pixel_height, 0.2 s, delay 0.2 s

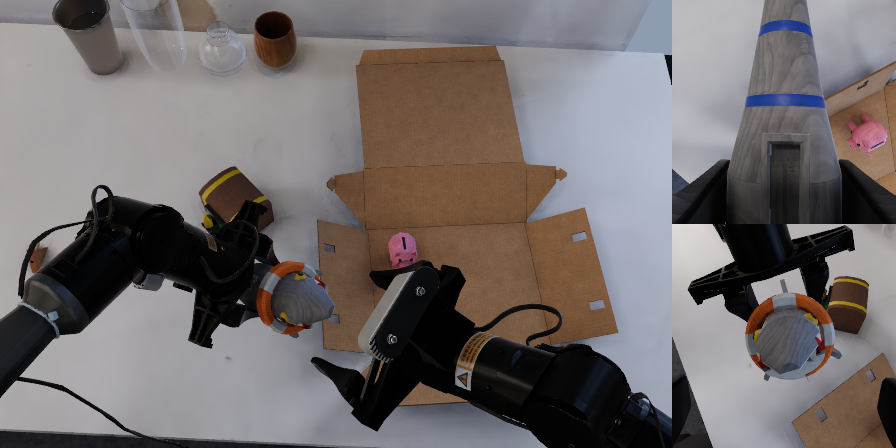R 29 577 175, -69 58 44, 55 1 84, 99. L -80 684 251, 40 91 11, 35 -27 90, 54. Camera 857, 2 90 44, 100 -2 0

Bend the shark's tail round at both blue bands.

R402328252502517501425 L268283171510520501484
